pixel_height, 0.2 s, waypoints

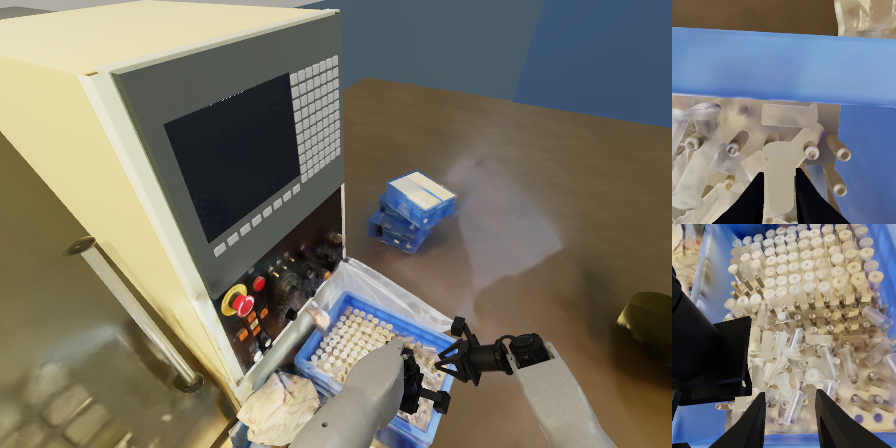R 243 808 409, -72 64 27, 53 26 81, 30. L 167 923 346, 23 97 -12, -46 0 -89, 19. Base. Camera 1049, -2 65 76, 100 3 0

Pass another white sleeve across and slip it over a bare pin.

R441361241500500500501 L409406126500500500501
